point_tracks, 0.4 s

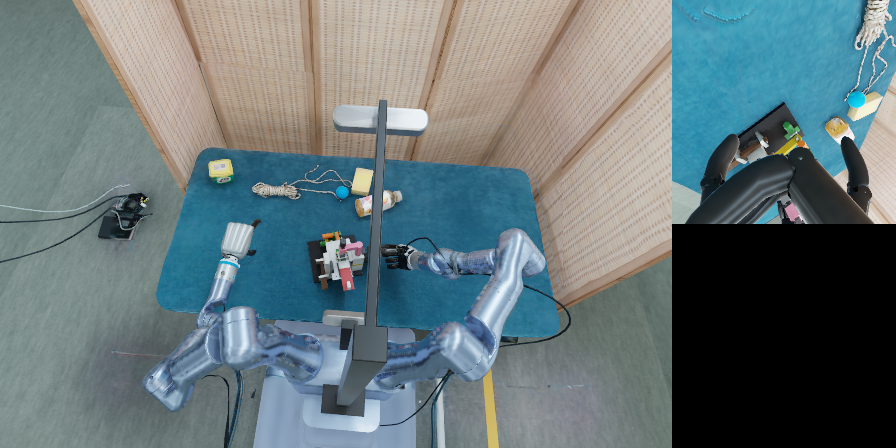R 137 84 1275, -85 -50 16, 21 -4 98, 88, tips -41 83 131, -51 153 137, -53 87 95, -55 85 65, -70 83 53. L -259 45 1240, 53 8 85, 19 -98 -3, 87, tips 29 82 135, 43 153 140, 38 76 82, 48 74 63, 62 70 51. Camera 1297, 2 -47 -88
0: (409.1, 268.2, 1.257)
1: (375.6, 251.1, 1.223)
2: (378.9, 247.6, 1.328)
3: (-0.041, 0.083, 0.131)
4: (-0.051, 0.153, 0.137)
5: (-0.053, 0.087, 0.095)
6: (-0.055, 0.085, 0.065)
7: (-0.070, 0.083, 0.053)
10: (227.0, 235.9, 1.139)
11: (258.7, 221.7, 1.239)
12: (252.5, 254.1, 1.242)
13: (0.029, 0.082, 0.135)
14: (0.043, 0.153, 0.140)
15: (0.038, 0.076, 0.082)
16: (0.048, 0.074, 0.063)
17: (0.062, 0.070, 0.051)

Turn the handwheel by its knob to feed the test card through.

0: (410.1, 270.5, 1.247)
1: (376.2, 253.5, 1.210)
2: (379.6, 249.5, 1.321)
3: (-0.041, 0.083, 0.130)
10: (227.1, 236.0, 1.139)
11: (258.9, 221.0, 1.239)
12: (252.4, 254.8, 1.242)
13: (0.029, 0.083, 0.135)
